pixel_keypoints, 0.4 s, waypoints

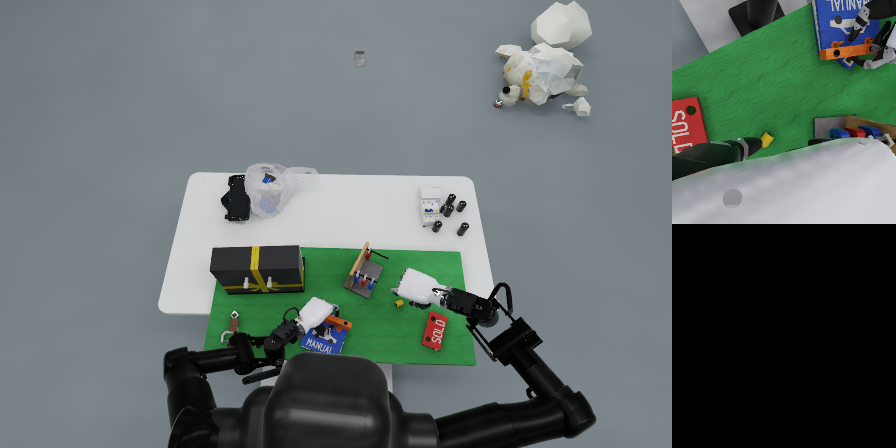R 199 219 1071, -31 58 75, -85 -53 6, 38, tips -56 110 186, -62 171 204, -63 120 151, -83 124 141, -103 129 132. L -4 319 1199, 65 50 57, 41 -87 28, 28, tips 36 114 188, 38 178 198, 43 126 147, 64 131 139, 85 135 132. Camera 1286, 1 -47 -88

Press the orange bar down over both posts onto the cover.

R588583500577621500558603500t500501500i500500500 L473624504502637503497652505t500500500i500499500m500500500
